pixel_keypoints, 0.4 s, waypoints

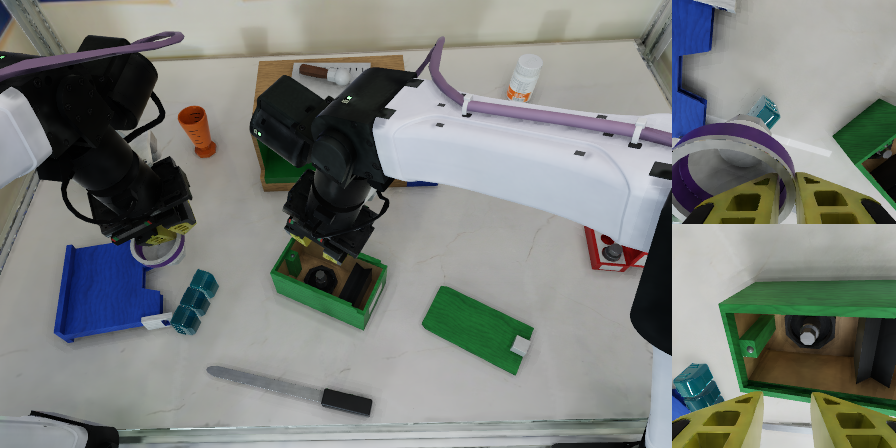R -22 27 590, -20 47 86, 85 52 -9, 22. L -194 6 568, 16 43 89, 89 -45 5, 6. Camera 619, -5 -54 -84

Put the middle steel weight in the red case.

R493475526474538525500557521 L279443508332526499316536494
